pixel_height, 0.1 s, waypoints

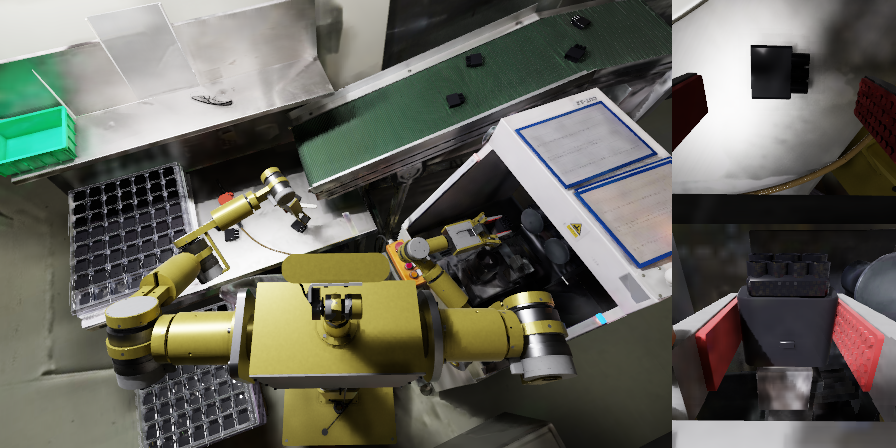R 543 1067 562, 94 9 32, 32 2 -95, 49. L -162 1239 694, 11 98 14, 79 0 -61, 82. Camera 1341, -1 88 47, 100 1 0

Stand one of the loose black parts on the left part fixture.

R502226273500499500457 L297217102501500500501
